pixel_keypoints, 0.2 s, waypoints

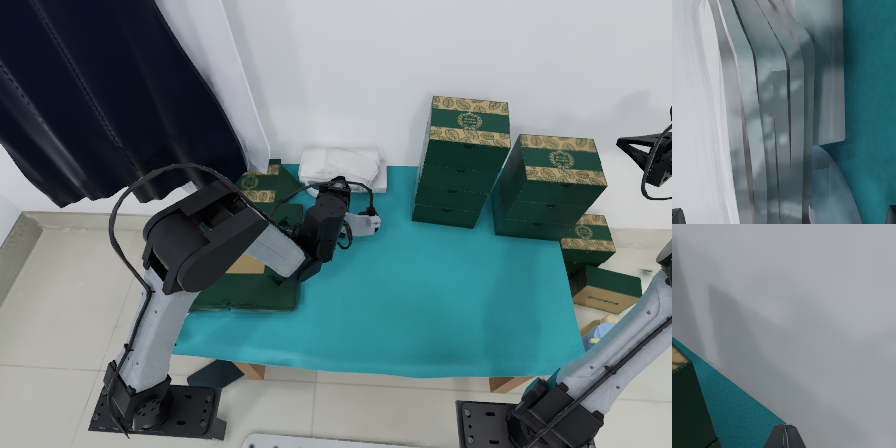R 543 -151 734, -56 -46 68, 80 -52 31, 0. L 9 -68 878, 22 -63 74, -4 75 66, 71. Camera 738, -4 -55 -84

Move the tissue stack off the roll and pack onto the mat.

L492493511504465507505420512
